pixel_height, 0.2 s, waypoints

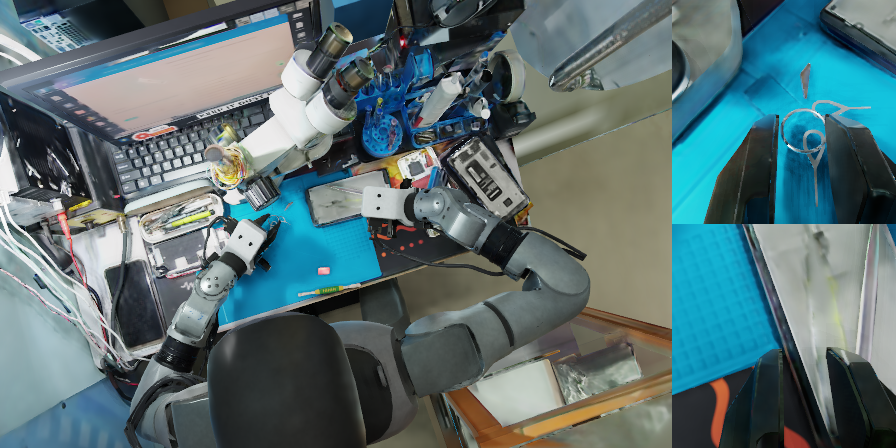R 80 809 55, -58 82 2, 10 5 99, 18. L -106 823 32, 51 55 66, 80 -2 -60, 19. Camera 851, 2 100 4, 100 -2 0

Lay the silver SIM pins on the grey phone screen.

R365234045501484518500 L288235033500505500486
